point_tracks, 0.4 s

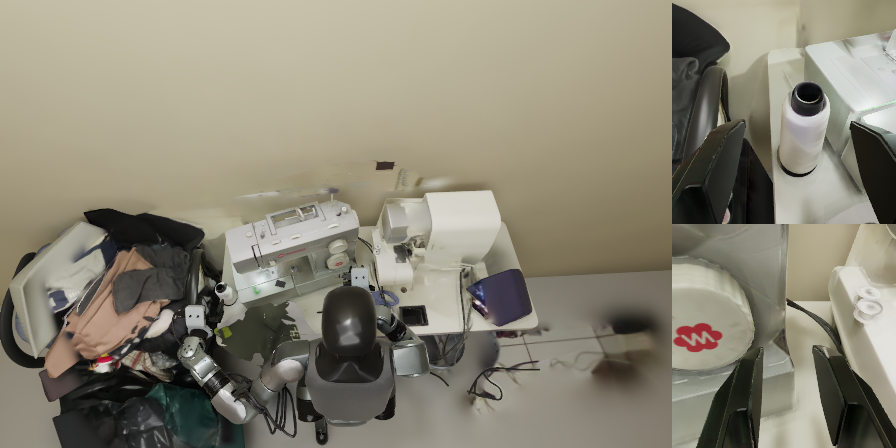R 67 142 1114, -4 -65 76, 100 -4 2, 28. L -374 234 1058, 5 -66 75, 100 5 -3, 60. Camera 1182, 2 -49 -87
0: (360.7, 299.6, 1.023)
1: (349.5, 269.0, 1.113)
2: (364.6, 268.4, 1.115)
10: (197.5, 337.9, 0.968)
11: (224.6, 302.7, 1.057)
12: (198.4, 301.2, 1.060)

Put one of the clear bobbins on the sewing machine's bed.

0: (372.3, 284.2, 1.034)
1: (368.6, 256.2, 1.132)
2: (383.7, 259.2, 1.127)
10: (197.6, 337.8, 0.968)
11: (224.9, 302.7, 1.057)
12: (198.3, 301.1, 1.060)
